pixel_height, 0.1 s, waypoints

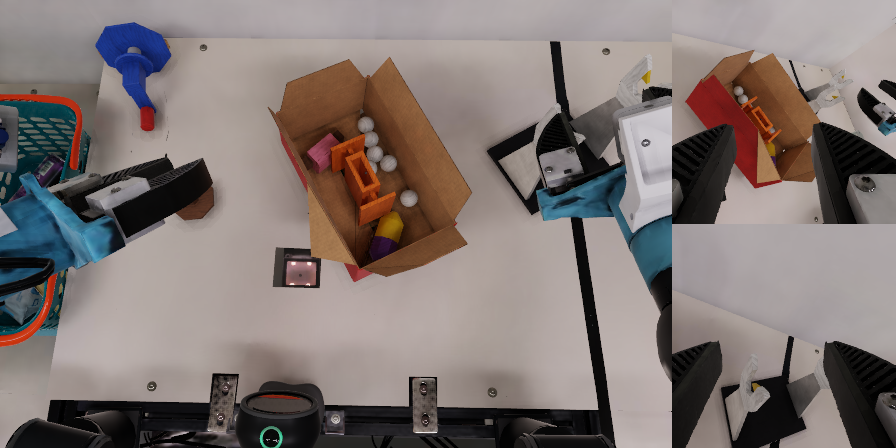R 262 417 229, 4 41 91, 91 -39 14, 68. L -138 370 149, 68 43 60, 69 -64 -33, 50. Camera 700, -1 96 27, 100 1 0

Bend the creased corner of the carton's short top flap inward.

R573124283495490499499 L177175330500500500499
